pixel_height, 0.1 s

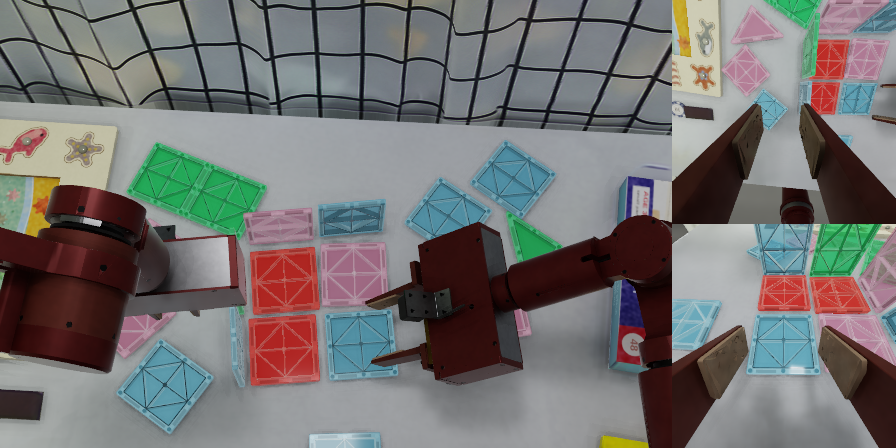R 51 870 269, -76 64 -6, -8 0 100, 55. L -148 751 258, -1 99 14, 100 0 9, 27. Camera 917, 0 91 41, 100 0 0

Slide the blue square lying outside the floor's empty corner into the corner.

R389330059501500501500 L176304166500500500499
